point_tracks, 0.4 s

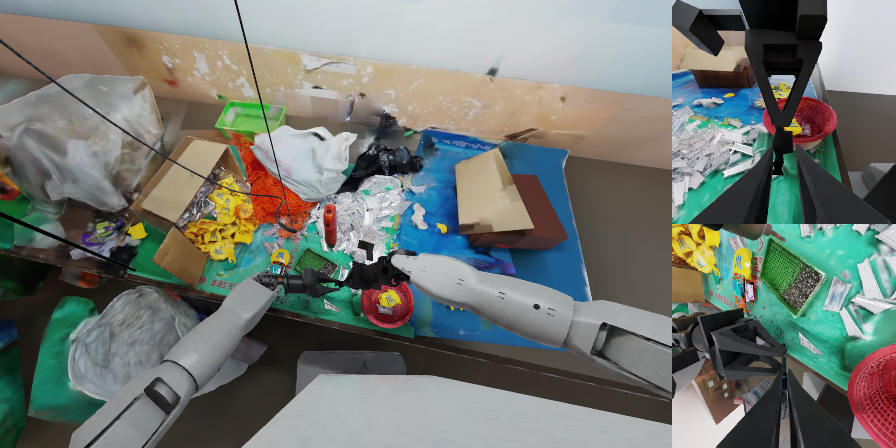R 34 174 813, -61 34 72, 80 27 54, 5. L 1 189 835, 99 5 12, 0 90 -44, 23. Base. Head 0 64. Camera 967, -1 -44 -90
0: (375.7, 273.6, 0.727)
1: (344.0, 281.3, 0.807)
2: (350.5, 282.6, 0.820)
10: (297.0, 284.2, 0.821)
11: (336.3, 292.2, 0.826)
12: (336.2, 278.4, 0.845)
base: (0.000, 0.000, 0.000)
head: (0.000, 1.117)

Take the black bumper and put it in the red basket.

0: (375.7, 273.5, 0.727)
1: (344.7, 281.4, 0.808)
2: (349.8, 282.4, 0.819)
10: (298.2, 284.8, 0.821)
11: (337.5, 294.9, 0.822)
12: (337.5, 277.6, 0.846)
